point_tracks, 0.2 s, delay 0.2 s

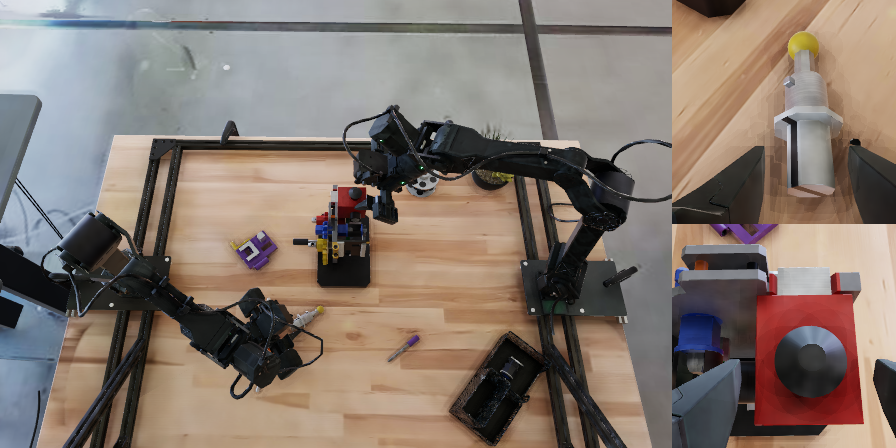R 50 -62 964, -60 32 73, 1 -91 41, 55. L -94 216 1009, 60 -6 80, 54 77 -34, 33. Camera 1030, 0 -41 -91
0: (401.4, 170.4, 0.876)
1: (360.4, 210.5, 0.948)
2: (360.1, 178.1, 0.979)
10: (251.0, 338.9, 0.913)
11: (298.9, 335.1, 1.000)
12: (286.3, 314.1, 1.018)

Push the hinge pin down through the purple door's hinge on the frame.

0: (402.9, 168.9, 0.871)
1: (361.5, 209.3, 0.943)
2: (361.0, 176.5, 0.974)
10: (251.0, 339.0, 0.913)
11: (298.9, 335.2, 0.999)
12: (286.3, 314.0, 1.018)
